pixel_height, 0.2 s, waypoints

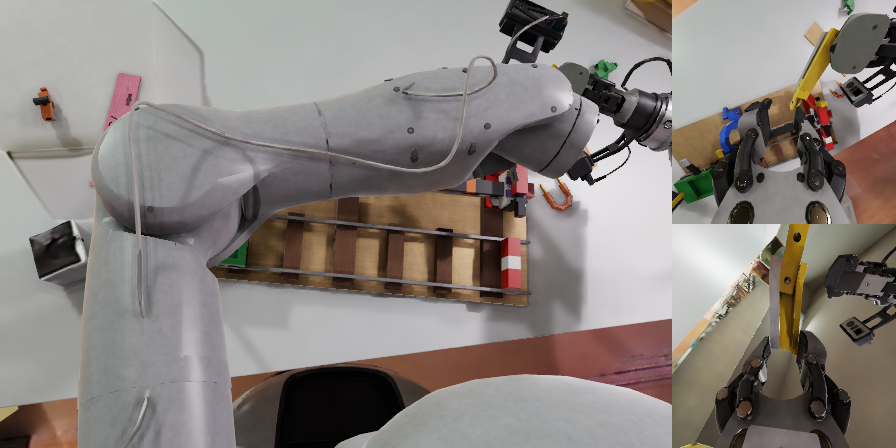R 403 667 386, -93 6 35, -26 -79 -56, 37. L 299 643 325, 26 84 48, 91 -5 -41, 29. Camera 868, 13 96 24, 99 -14 0

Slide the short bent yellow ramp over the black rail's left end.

R534072206501479479463 L492108215497498499501
